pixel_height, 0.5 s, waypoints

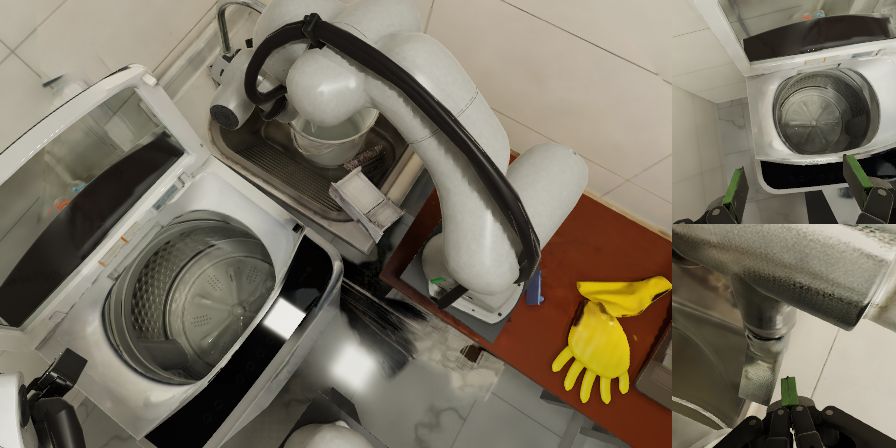R -186 973 787, 18 45 88, -29 -83 48, 0. L -353 531 -52, -41 87 28, 61 3 79, 88. Camera 1052, 0 96 28, 100 0 0

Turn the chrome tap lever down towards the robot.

R270056070500499500501
